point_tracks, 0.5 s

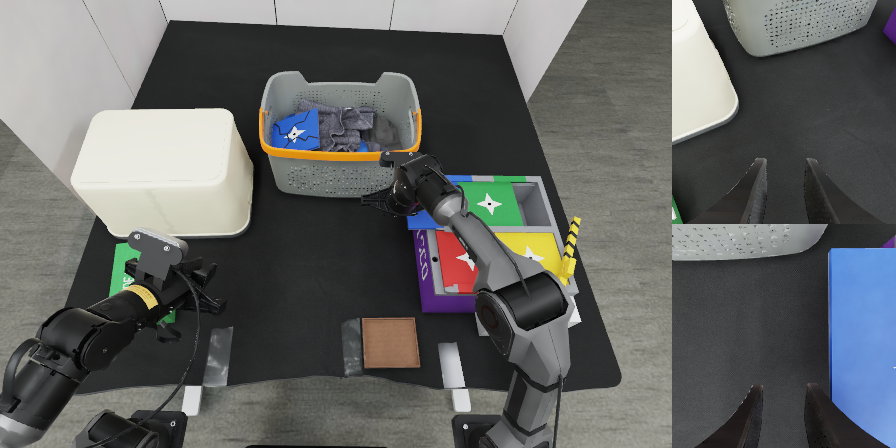R 130 -32 852, -2 21 98, 100 1 2, 22. L -215 71 632, 30 -27 91, 91 36 -19, 20. Camera 857, 2 -50 -87
0: (406.3, 193.8, 0.735)
1: (385.8, 209.1, 0.852)
2: (405.0, 209.3, 0.853)
10: (149.5, 301.3, 0.523)
11: (214.3, 272.3, 0.629)
12: (193.6, 262.9, 0.636)

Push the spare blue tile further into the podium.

0: (422.5, 194.1, 0.735)
1: (399.8, 209.3, 0.852)
2: (418.7, 209.5, 0.853)
10: (149.6, 301.3, 0.523)
11: (214.4, 272.3, 0.629)
12: (193.6, 262.9, 0.636)
